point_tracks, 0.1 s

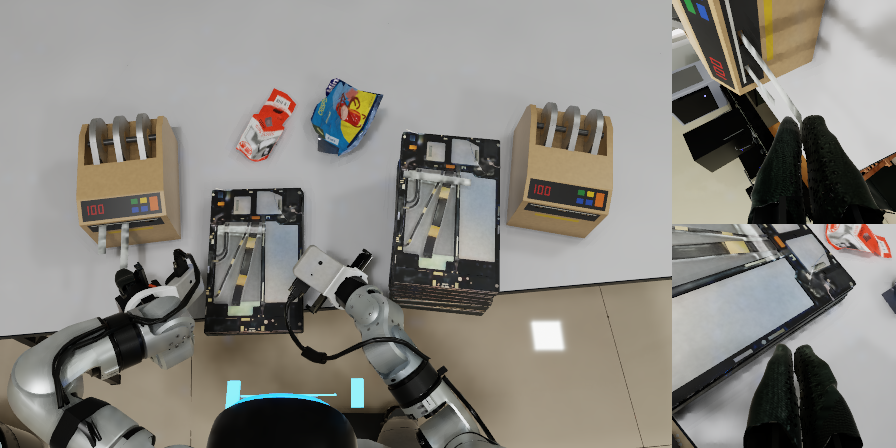R -33 53 940, -52 -41 75, 59 -81 -3, 0. L -312 81 887, -59 -40 70, 9 83 55, 1. Camera 944, 1 -40 -92
0: (356.9, 296.5, 0.850)
1: (311.0, 263.5, 0.940)
2: (318.5, 253.1, 0.939)
10: (155.1, 320.6, 0.803)
11: (125.9, 284.3, 0.893)
12: (121.9, 273.3, 0.881)

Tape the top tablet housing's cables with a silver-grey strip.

0: (356.9, 296.6, 0.850)
1: (310.9, 263.5, 0.940)
2: (318.5, 253.1, 0.939)
10: (160.3, 333.0, 0.788)
11: (143.6, 288.7, 0.886)
12: (138.9, 278.5, 0.874)
